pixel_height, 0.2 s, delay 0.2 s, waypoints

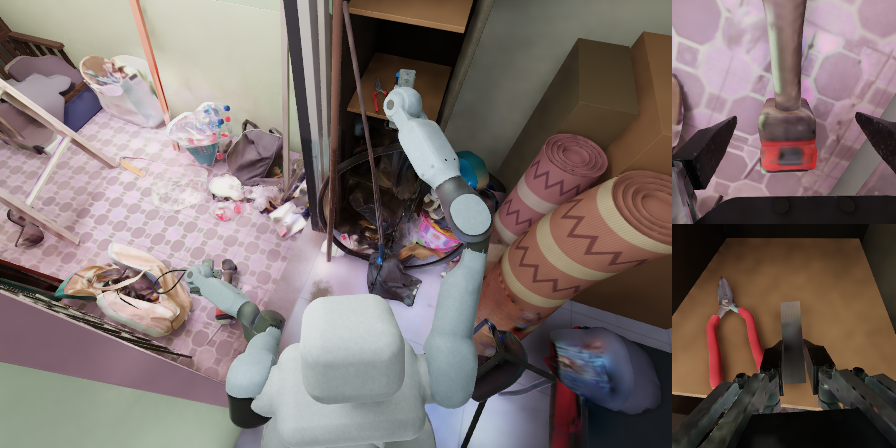R 221 776 965, 17 59 79, 98 -1 -21, 19. L -520 1453 520, -1 99 14, 100 0 7, 101. Camera 1535, -1 85 52, 100 1 0

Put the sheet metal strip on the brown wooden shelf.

R402097755501500501481 L224294082500500500500
